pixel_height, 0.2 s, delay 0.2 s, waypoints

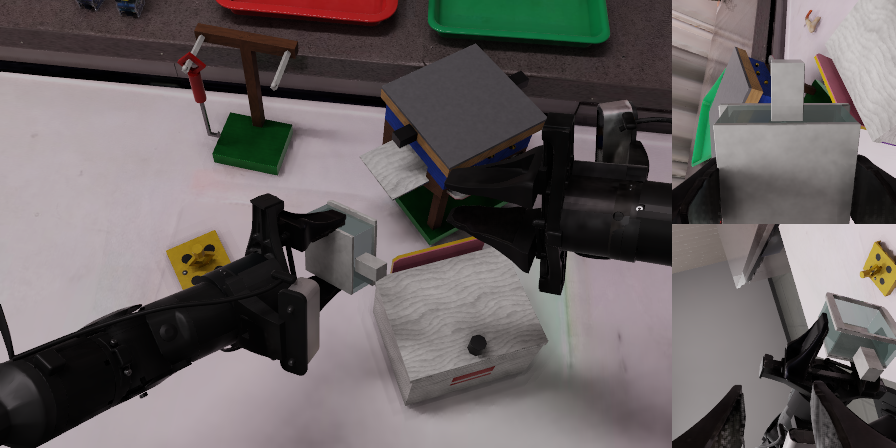R 102 444 290, -89 29 35, 18 93 -32, 35. L -5 549 298, 72 35 60, 0 86 -50, 62. Camera 752, 0 86 51, 100 0 0

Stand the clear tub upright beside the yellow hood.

R464197308500500500501 L360177274524513472459
